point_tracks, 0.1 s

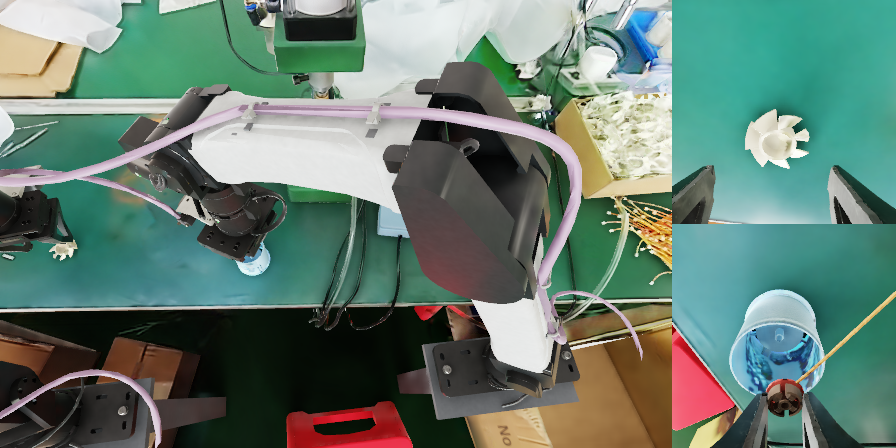R -125 29 537, 0 44 90, 39 -83 40, 17. L -465 27 570, -1 43 90, 97 -20 11, 57. Camera 580, 2 -43 -90
0: (231.9, 204.1, 0.429)
1: (246.9, 253.7, 0.529)
2: (258.7, 232.9, 0.544)
10: (-21.9, 204.8, 0.462)
11: (70.7, 235.9, 0.574)
12: (19.7, 245.9, 0.566)

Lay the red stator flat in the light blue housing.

0: (223.1, 205.3, 0.428)
1: (239.9, 252.8, 0.530)
2: (251.1, 234.0, 0.543)
10: (-10.4, 209.8, 0.475)
11: (77.8, 239.0, 0.587)
12: (28.5, 249.1, 0.579)
